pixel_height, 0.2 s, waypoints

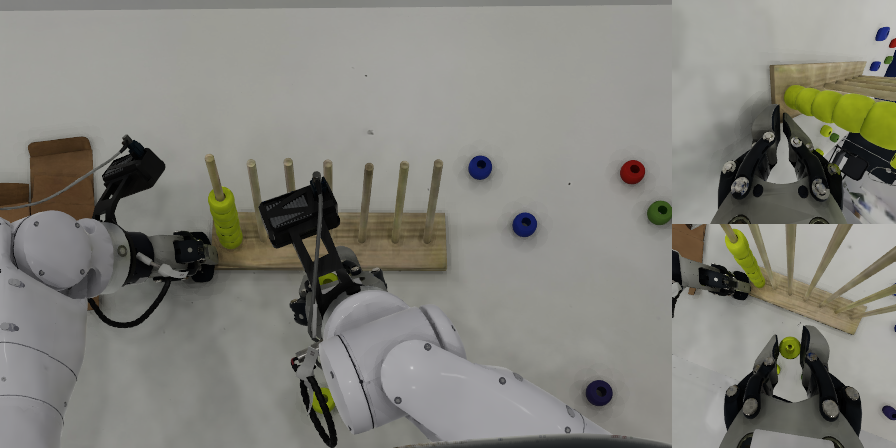R -10 908 277, -22 81 54, 93 0 38, 28. L -147 1034 344, 62 74 26, 77 -64 -1, 0. Camera 1052, 0 94 35, 100 0 0

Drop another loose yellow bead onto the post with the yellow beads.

R243219213501500500488 L211256018501499501500
